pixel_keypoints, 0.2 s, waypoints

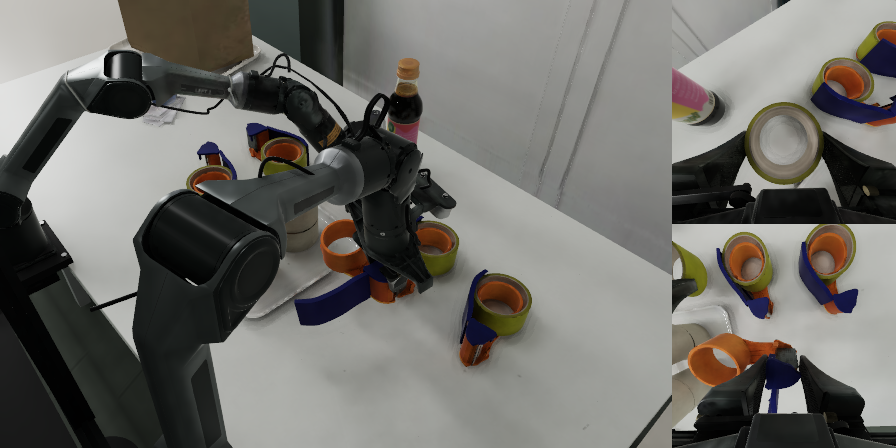R 72 65 814, 8 62 78, 54 63 -55, 40. L 65 -62 1062, 59 61 53, -6 69 -73, 90. Camera 749, 0 -73 -69

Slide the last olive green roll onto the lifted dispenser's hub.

R551489500547563487556577514 L489358473527452484533414455
